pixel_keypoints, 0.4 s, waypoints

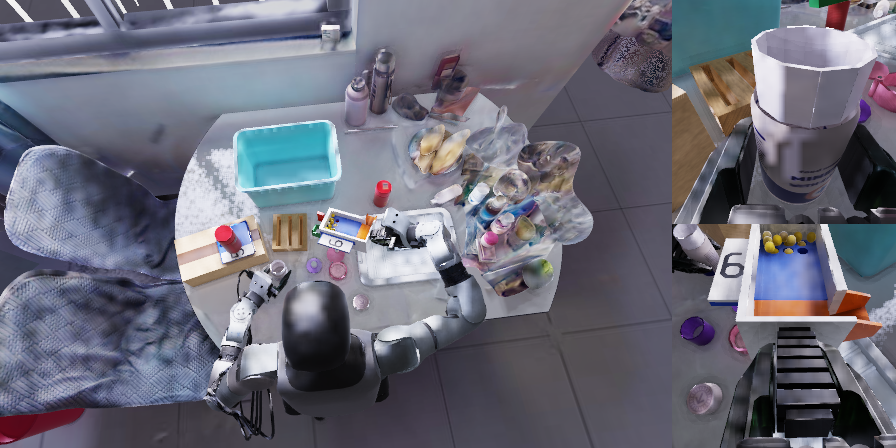R 109 33 959, -75 4 66, 38 -79 48, 22. L -157 130 1041, 55 -66 51, 82 54 -19, 46. Camera 1068, -1 -37 -93

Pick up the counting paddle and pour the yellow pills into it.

R580517500539523505542514495 L421619508451576511446570503
